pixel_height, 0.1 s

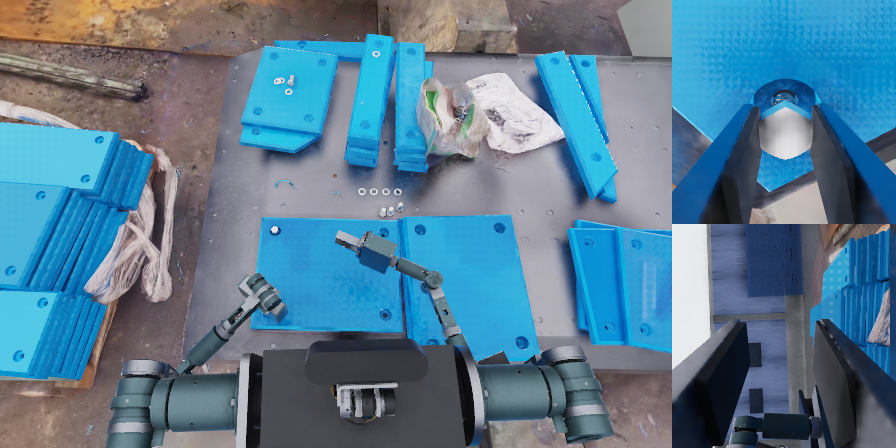R 20 1112 382, -91 0 42, -1 100 -4, 30. L -212 1320 216, -4 100 -9, 80 -2 -60, 22. Camera 1396, 0 93 36, 100 -1 0

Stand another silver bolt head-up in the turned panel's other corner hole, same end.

R341238285500500500499 L267309073500500500493
